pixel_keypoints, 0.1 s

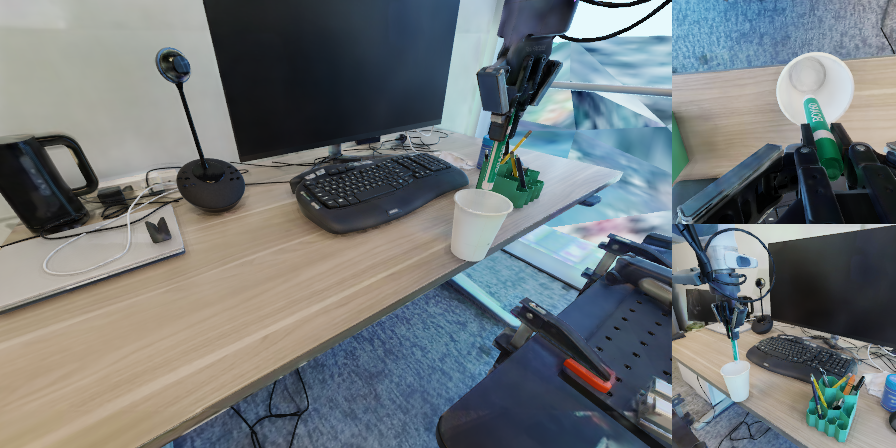R 245 -136 398, 4 84 54, -88 29 -37, 18. Camera 326, -3 -84 -54

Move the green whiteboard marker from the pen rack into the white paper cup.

R693210489668361482659364498
